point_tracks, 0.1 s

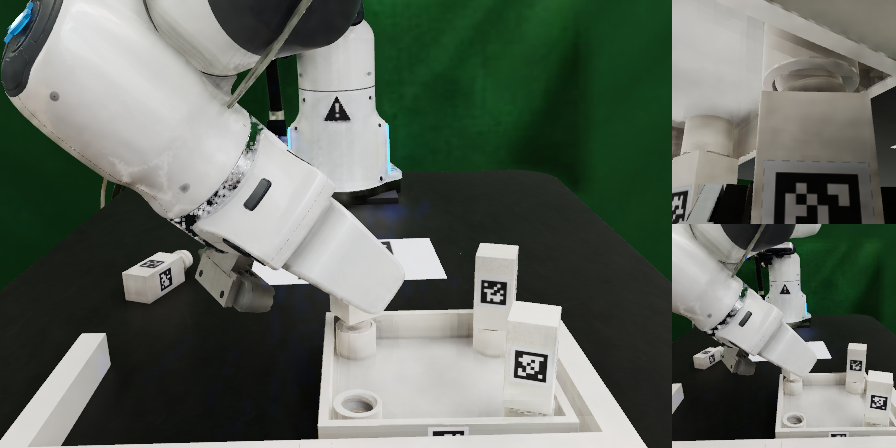R 11 39 535, 63 52 58, -52 -28 81, 30. Camera 283, -3 -95 -31
0: (241.1, 190.6, 0.466)
1: (367.0, 284.8, 0.515)
2: (333.2, 263.6, 0.555)

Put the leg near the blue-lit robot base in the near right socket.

0: (240.2, 190.7, 0.464)
1: (355.3, 279.0, 0.526)
2: (341.7, 270.4, 0.542)
